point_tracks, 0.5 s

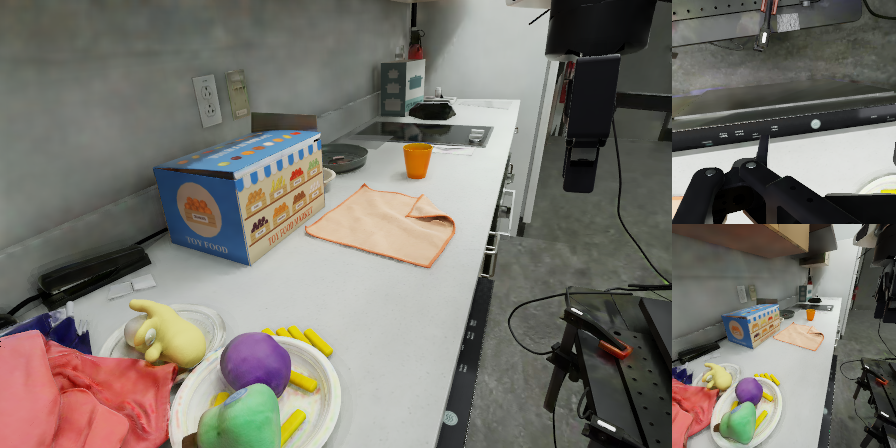R 227 -36 355, 3 97 26, -51 23 -83, 89. Camera 359, -5 -89 -45
0: (595.2, 47.7, 0.324)
1: (574.8, 178.0, 0.400)
2: (577.2, 195.5, 0.310)

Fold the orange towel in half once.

0: (499.4, 61.2, 0.380)
1: (492.9, 171.2, 0.462)
2: (472.8, 186.9, 0.373)
